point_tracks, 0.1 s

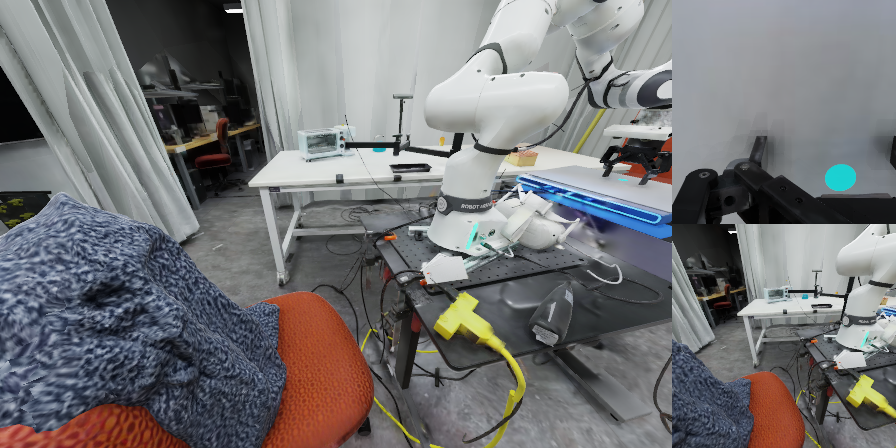R 967 -145 758, 4 88 48, -25 -45 86, 88. Camera 390, -5 -88 -48
0: (644.2, 143.8, 0.701)
1: (645.4, 186.0, 0.711)
2: (602.3, 176.7, 0.804)

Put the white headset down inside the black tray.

0: (653.8, 125.5, 0.650)
1: (644.3, 171.9, 0.668)
2: (605.4, 161.1, 0.759)
